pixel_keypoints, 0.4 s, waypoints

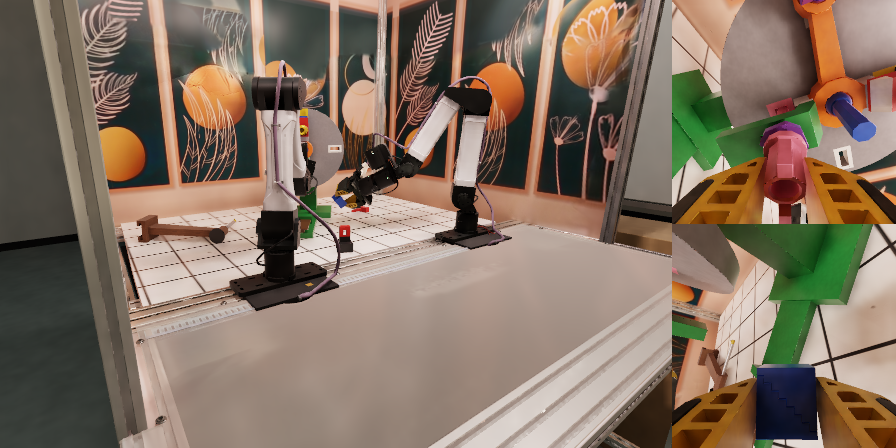R 18 -85 1205, -79 33 51, 59 64 49, 36. L -102 -166 1153, 0 -28 96, 29 -92 -27, 22. Camera 328, 0 -96 -26

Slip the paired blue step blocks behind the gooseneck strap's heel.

R526440510492437513495455505 L464430500469414501466429499
